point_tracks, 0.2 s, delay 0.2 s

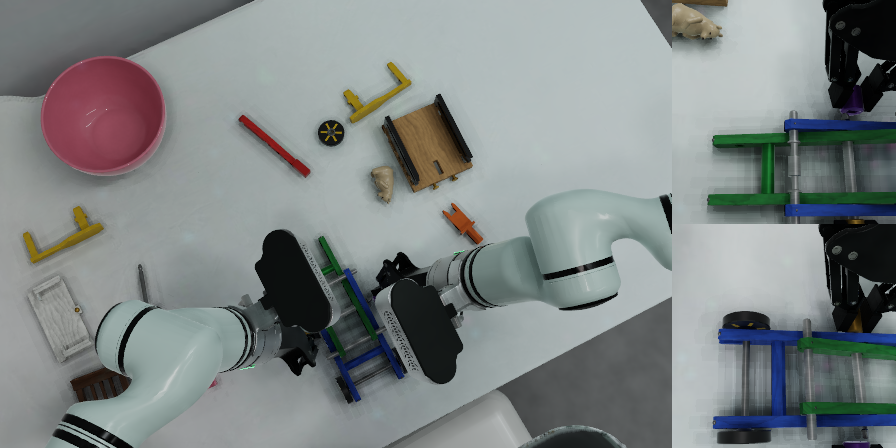R 59 86 929, -40 18 90, -44 -90 -2, 16. L -34 123 918, 33 9 94, 46 85 -25, 11. Camera 949, 0 -23 -97
0: (440.5, 286.6, 0.821)
1: (393.6, 311.9, 0.929)
2: (379.9, 284.0, 0.928)
10: (263.4, 335.5, 0.806)
11: (312.8, 343.8, 0.914)
12: (300.5, 319.5, 0.922)

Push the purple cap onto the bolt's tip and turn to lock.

0: (424.1, 254.5, 0.823)
1: (388.2, 299.5, 0.926)
2: (380.1, 284.3, 0.930)
10: (273.3, 359.6, 0.802)
11: (310.2, 341.6, 0.918)
12: (302.4, 325.9, 0.918)
